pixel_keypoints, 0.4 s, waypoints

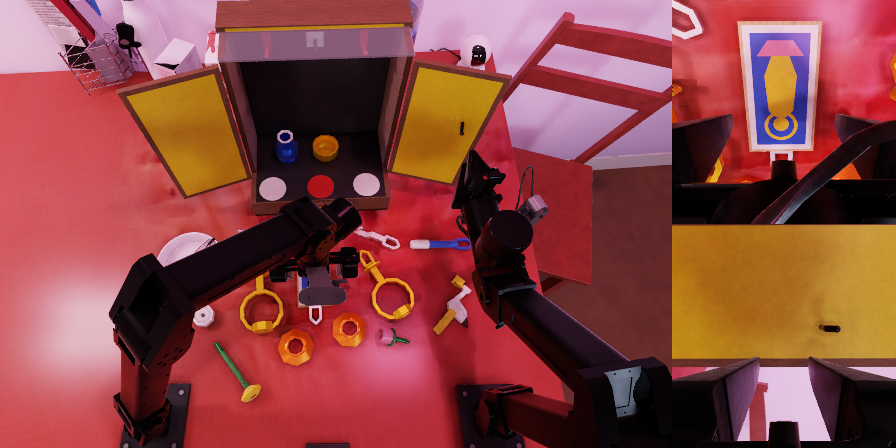R 236 -110 752, -6 -90 42, 2 -43 -90, 40. L -42 99 848, -1 41 91, 100 -5 4, 88. Camera 861, 2 -43 -90

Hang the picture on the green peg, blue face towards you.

R646499500627423503638393497 L478553543507580538452585537
